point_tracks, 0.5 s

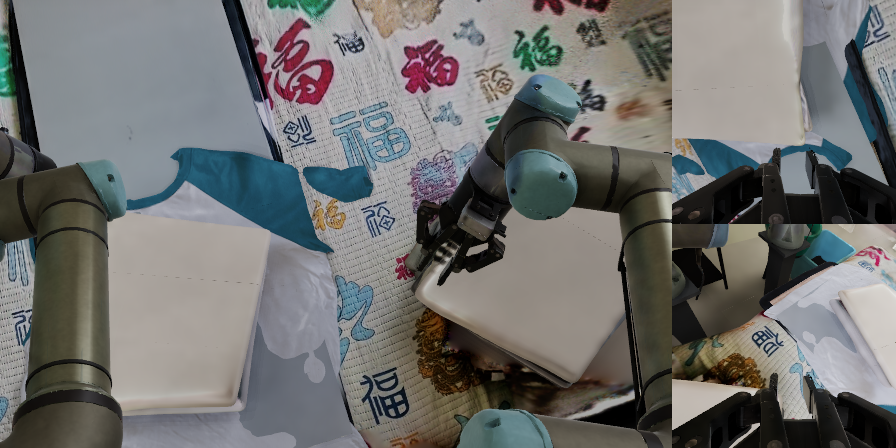R 143 63 1145, -39 70 60, -87 -49 0, 30. L -393 -34 1223, 26 24 94, -96 -9 28, 29. Camera 1300, 0 -39 -92
0: (475.7, 209.3, 1.073)
1: (449.3, 276.1, 1.145)
2: (419.7, 259.3, 1.145)
10: (34.8, 179.5, 1.111)
11: (68.6, 201.1, 1.230)
12: (96.0, 203.6, 1.216)

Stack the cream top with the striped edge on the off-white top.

0: (639.6, 244.8, 1.043)
1: (597.4, 305.9, 1.121)
2: (569.1, 283.7, 1.126)
10: (34.7, 179.7, 1.111)
11: (68.3, 201.1, 1.230)
12: (96.2, 203.7, 1.216)
